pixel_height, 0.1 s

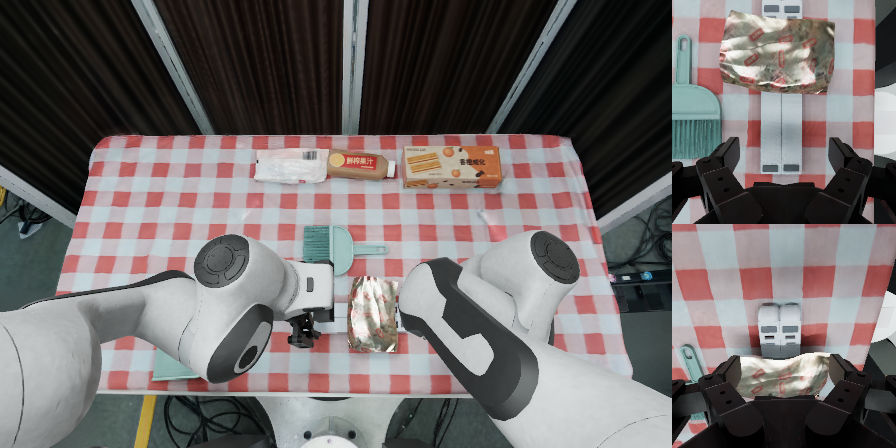R 158 780 153, -28 96 0, 0 0 -100, 78. L -45 781 153, 28 96 1, 1 0 -100, 78. Camera 897, -1 92 39, 100 1 0

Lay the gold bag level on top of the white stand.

done
